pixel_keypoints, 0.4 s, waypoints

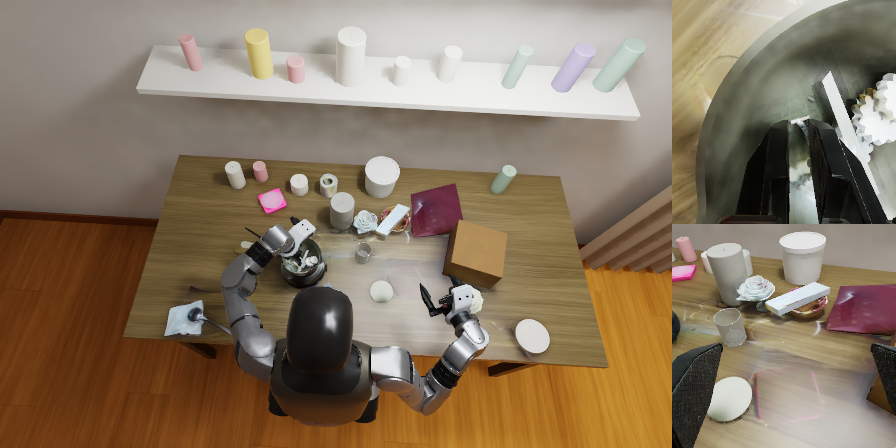R 262 153 1006, -33 -69 65, 95 -24 22, 82. L -112 87 1156, 18 29 94, 71 62 -33, 9. Camera 1149, 2 -47 -88

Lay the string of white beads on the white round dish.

R624646500 L448518467463536471460530469
